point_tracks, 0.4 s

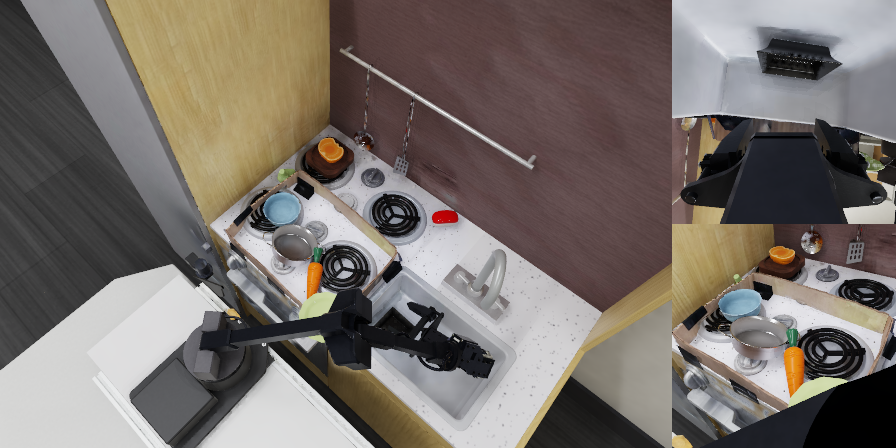R 129 182 904, -69 -37 63, -64 71 -30, 54. Camera 946, 1 -51 -86
0: (458.0, 354.2, 0.829)
1: (415.9, 305.4, 0.915)
2: (392.3, 335.4, 0.893)

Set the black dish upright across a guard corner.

0: (465.5, 355.7, 0.819)
1: (415.5, 312.5, 0.900)
2: (405.4, 341.0, 0.902)
